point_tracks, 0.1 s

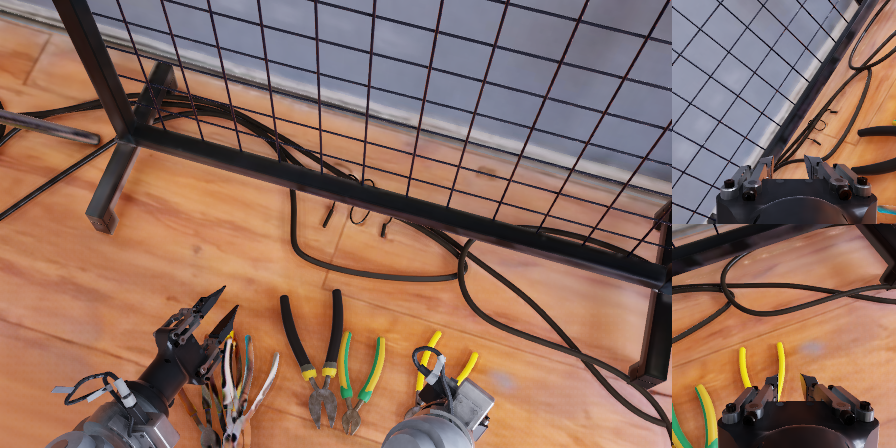R 176 228 1154, 28 -7 96, 79 59 -19, 24. L -146 104 1117, 46 -61 64, 42 79 45, 34. Camera 1254, 0 -40 -92
0: (450.8, 414.7, 1.039)
1: (450.9, 379.5, 1.158)
2: (476.7, 399.2, 1.150)
10: (173.6, 366.6, 1.040)
11: (235.9, 316.5, 1.129)
12: (216.8, 286.6, 1.105)

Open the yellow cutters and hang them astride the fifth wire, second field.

0: (437.5, 411.9, 1.053)
1: (441.8, 381.2, 1.173)
2: (466.1, 401.6, 1.163)
10: (172.7, 364.4, 1.041)
11: (235.6, 313.8, 1.128)
12: (219.5, 284.8, 1.101)
